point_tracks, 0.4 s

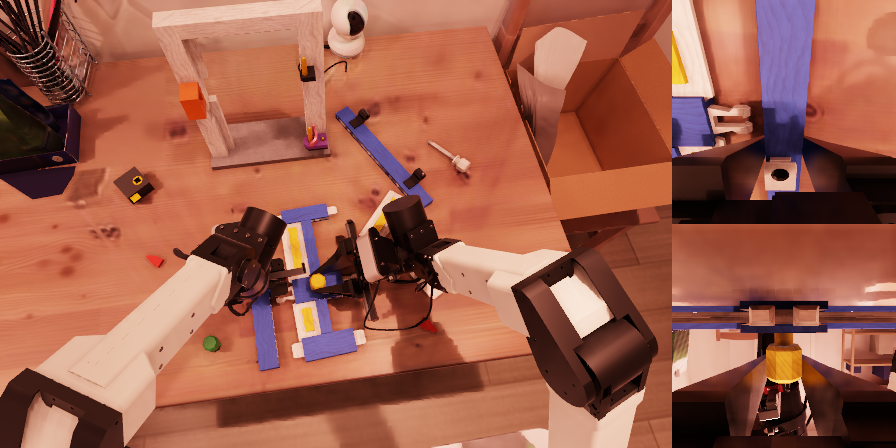R -29 98 730, -92 31 23, 20 90 -40, 26. L -136 110 757, -4 24 97, -98 18 -8, 32. Camera 752, 0 -40 -91
0: (386.3, 261.6, 0.702)
1: (316.5, 269.4, 0.739)
2: (321.6, 295.1, 0.720)
10: (247.8, 278.6, 0.640)
11: (244.0, 289.7, 0.754)
12: (273.4, 283.9, 0.759)

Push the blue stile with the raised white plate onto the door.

0: (387.5, 264.1, 0.712)
1: (321.8, 277.4, 0.753)
2: (323.5, 288.3, 0.744)
10: (250.5, 277.5, 0.640)
11: (255.3, 286.5, 0.756)
12: (266.6, 284.2, 0.757)
